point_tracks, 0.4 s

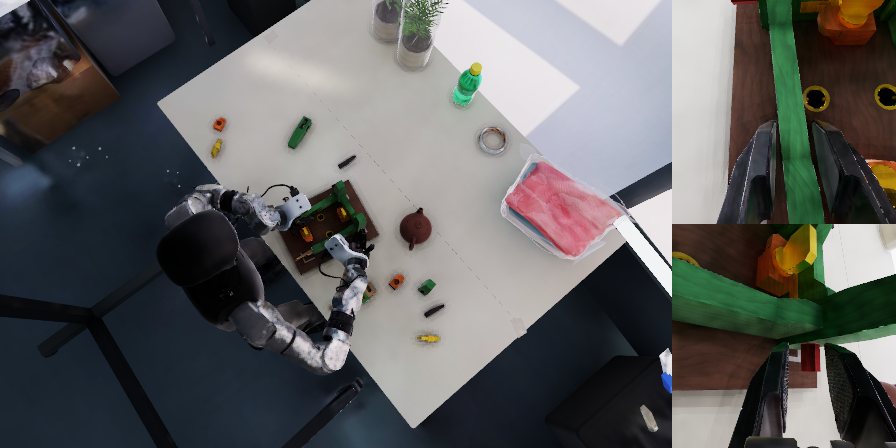R 63 28 1246, 11 -70 70, 62 -51 -60, 23. L -76 -27 1274, 64 -12 76, 45 86 -24, 24. Camera 1257, -1 -26 -97
0: (355.6, 268.2, 1.162)
1: (353.9, 238.2, 1.259)
2: (364.2, 230.3, 1.234)
10: (277.0, 219.2, 1.183)
11: (312.3, 220.9, 1.268)
12: (305.4, 207.5, 1.279)

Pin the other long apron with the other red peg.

0: (356.5, 272.9, 1.155)
1: (356.1, 242.9, 1.253)
2: (366.6, 235.2, 1.227)
10: (273.7, 219.6, 1.173)
11: (309.1, 220.0, 1.260)
12: (302.1, 207.0, 1.269)
